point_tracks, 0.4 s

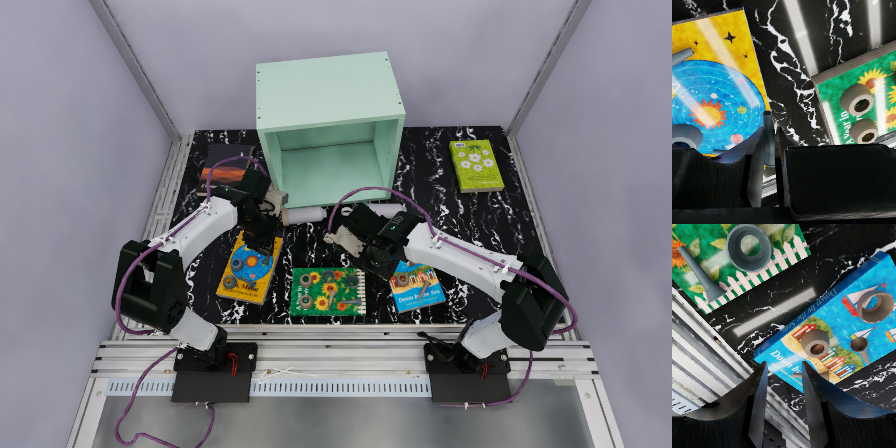R 112 123 900, -14 35 93, 47 -80 38, 27. L -178 74 968, 26 35 90, 91 21 -34, 9. Camera 957, -2 -51 -86
0: (395.3, 261.0, 0.789)
1: (377.4, 281.7, 0.892)
2: (385.3, 265.7, 0.909)
10: (247.6, 237.5, 0.860)
11: (273.9, 253.1, 0.963)
12: (264.4, 250.4, 0.973)

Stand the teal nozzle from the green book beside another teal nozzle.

0: (372.0, 268.4, 0.785)
1: (362.4, 293.8, 0.881)
2: (366.6, 276.1, 0.902)
10: (250.4, 239.2, 0.858)
11: (284.0, 248.4, 0.955)
12: (277.9, 245.4, 0.967)
